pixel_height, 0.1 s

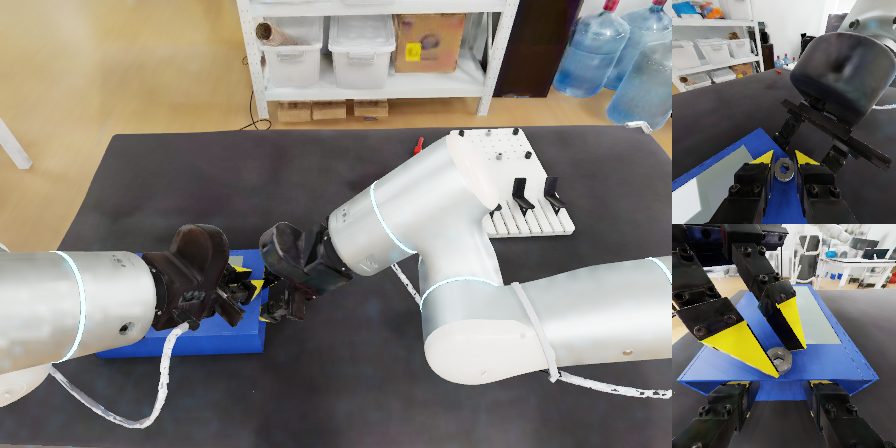R -123 572 356, -74 67 -3, -3 1 100, 49. L -131 521 353, 50 67 55, 74 0 -67, 22. Camera 595, -1 75 67, 100 1 0

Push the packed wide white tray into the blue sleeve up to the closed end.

R261299025500500500501 L250283074500500500489
